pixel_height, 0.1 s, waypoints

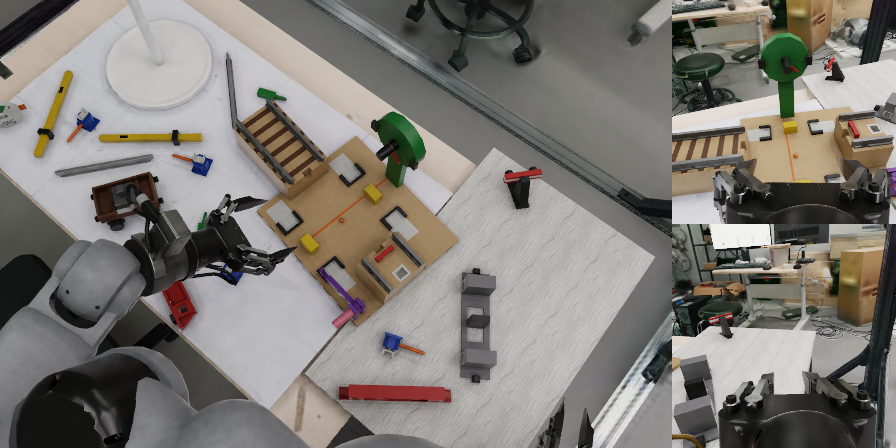R 339 902 76, 38 36 85, 91 5 -42, 31. L -87 866 348, 67 57 47, 56 4 -83, 88. Camera 1016, 0 93 37, 100 0 0

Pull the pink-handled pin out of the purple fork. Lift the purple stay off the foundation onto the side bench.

R537396114491501514499
